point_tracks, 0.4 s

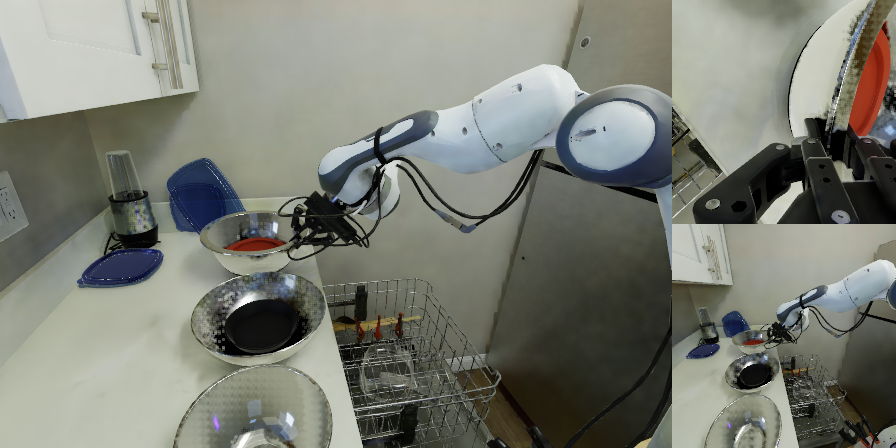R -105 46 870, -65 62 44, -73 -67 -13, 20. Camera 505, 2 -91 -41
0: (325.0, 212.8, 0.817)
1: (302.4, 246.3, 0.873)
2: (291.2, 236.4, 0.868)

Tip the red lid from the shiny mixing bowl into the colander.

0: (325.6, 197.6, 0.800)
1: (299.3, 230.2, 0.853)
2: (293.5, 225.0, 0.851)
